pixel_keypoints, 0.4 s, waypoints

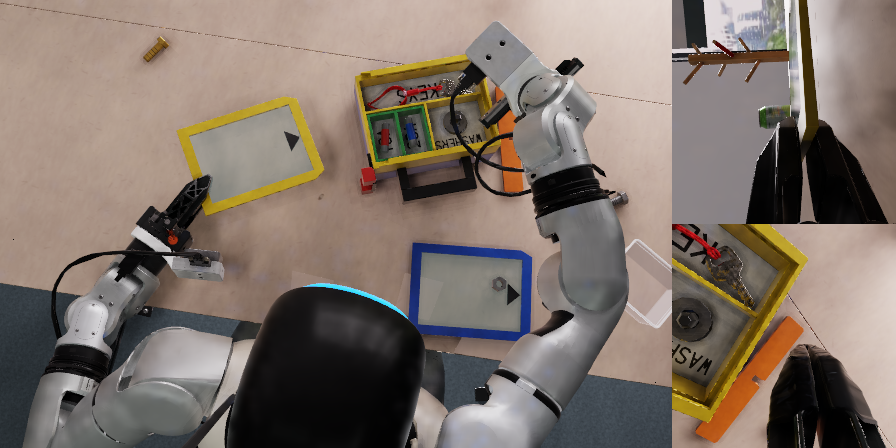R 214 -171 861, -6 -34 94, 69 -70 -21, 0. L -161 -50 869, 57 -78 25, -7 26 96, 4. Camera 920, 0 -18 -98

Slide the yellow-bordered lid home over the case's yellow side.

R707317500668300500680282500 L329515503398412493397405497
